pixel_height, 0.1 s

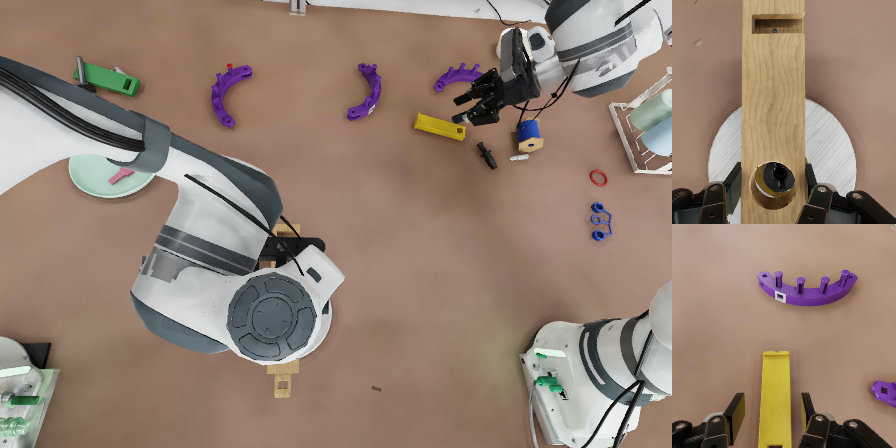R 359 626 573, -62 77 14, 21 -1 98, 52. L -26 629 107, -1 98 19, 100 0 4, 53. Camera 706, 10 92 39, 99 -10 0

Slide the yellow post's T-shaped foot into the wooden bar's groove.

R458110081500500500499 L286306070499499499460
